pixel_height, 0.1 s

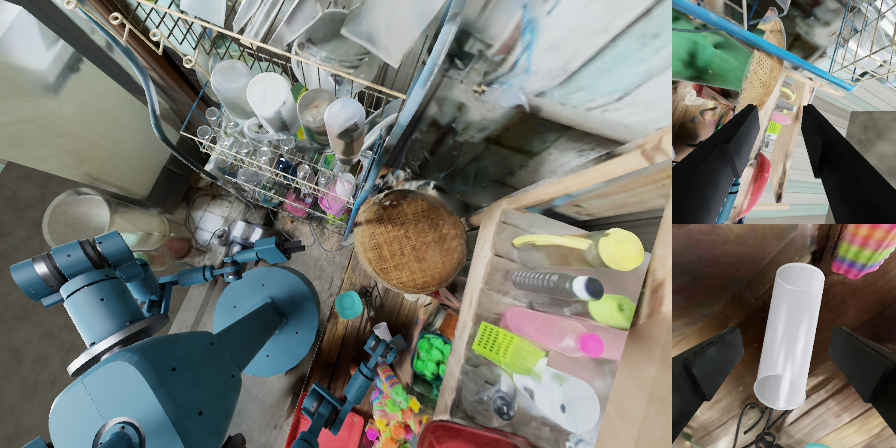R 248 1157 -403, 19 96 -22, -84 4 -54, 71. L -145 901 51, 97 -16 16, -21 -89 40, 35. Camera 1256, 0 99 15, 100 0 0

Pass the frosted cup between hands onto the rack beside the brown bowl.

R389347094501519507501 L300246355500500500499
